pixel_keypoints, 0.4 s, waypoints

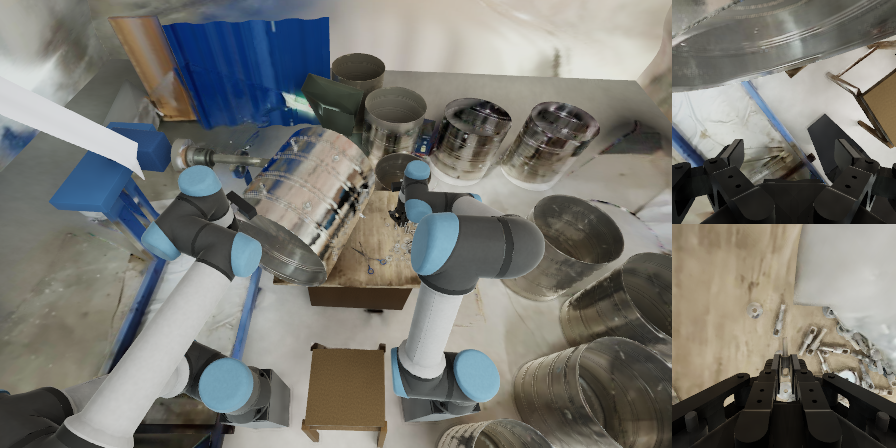R 260 -5 1218, 1 58 82, 99 -14 9, 9. L -282 75 876, 0 57 82, 76 53 -37, 85. Camera 1070, 0 -57 -82

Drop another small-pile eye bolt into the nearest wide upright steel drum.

R612506445601534450605532449 L388504500
